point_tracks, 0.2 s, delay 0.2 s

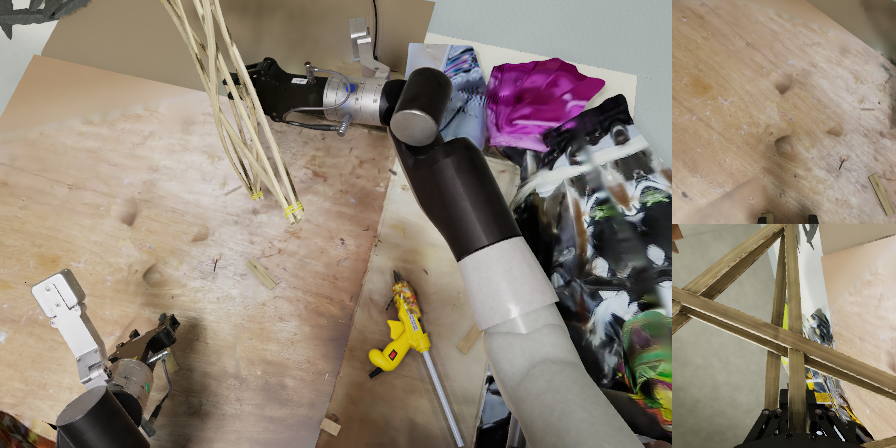R -132 -184 870, -93 -16 33, 16 62 77, 16. L -260 149 904, -10 -27 96, 87 -49 -5, 40. Camera 987, 0 -36 -93
0: (319.8, 95.6, 0.831)
1: (233.5, 75.9, 0.856)
2: (241.0, 97.0, 0.884)
10: (132.1, 373.1, 0.788)
11: (168.1, 320.8, 0.902)
12: (131.3, 341.5, 0.905)

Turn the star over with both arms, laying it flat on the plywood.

0: (319.8, 95.6, 0.831)
1: (235.2, 80.8, 0.863)
2: (239.3, 92.5, 0.878)
10: (120.1, 411.4, 0.764)
11: (144.4, 357.2, 0.881)
12: (102.4, 377.1, 0.872)
